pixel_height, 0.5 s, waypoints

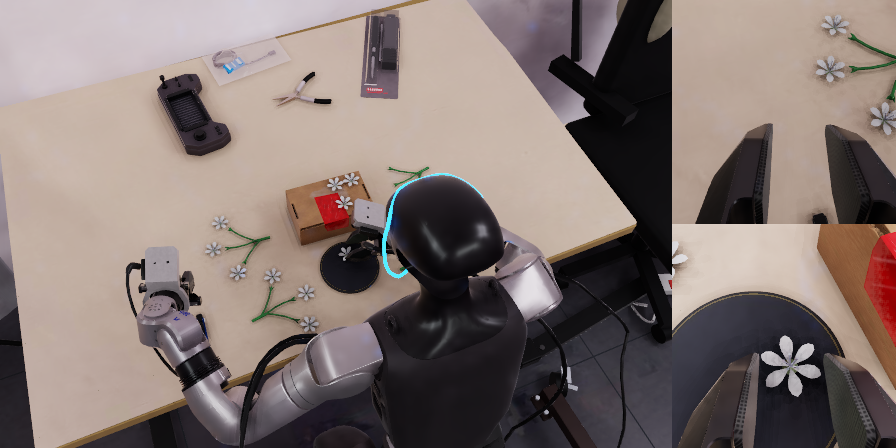R 31 1039 643, -76 65 2, 4 2 100, 32. L -266 976 550, -4 58 82, 100 -1 5, 27. Camera 1070, 0 83 56, 100 0 0

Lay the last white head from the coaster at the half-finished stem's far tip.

R351253016499500500501 L179275094500500500499
